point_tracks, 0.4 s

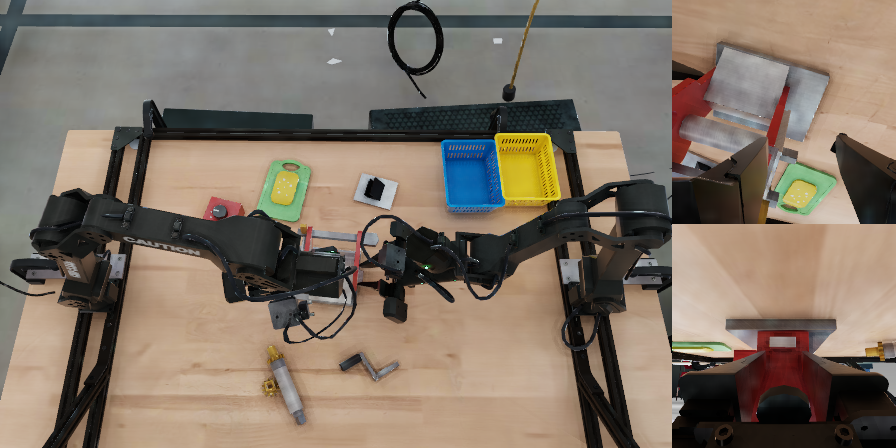R 54 96 1036, -80 15 58, -12 91 -40, 32. L -76 90 913, 11 18 98, -98 20 7, 37. Camera 1028, -1 -41 -91
0: (422.1, 268.4, 0.967)
1: (366.3, 262.1, 1.046)
2: (363.6, 288.5, 1.025)
10: (274.4, 271.5, 0.796)
11: (273.5, 281.9, 0.915)
12: (306.7, 275.1, 0.911)

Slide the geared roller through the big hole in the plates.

0: (422.2, 268.4, 0.967)
1: (366.4, 262.2, 1.046)
2: (363.7, 288.3, 1.025)
10: (272.3, 282.2, 0.816)
11: (271.0, 300.0, 0.931)
12: (303.9, 291.3, 0.930)
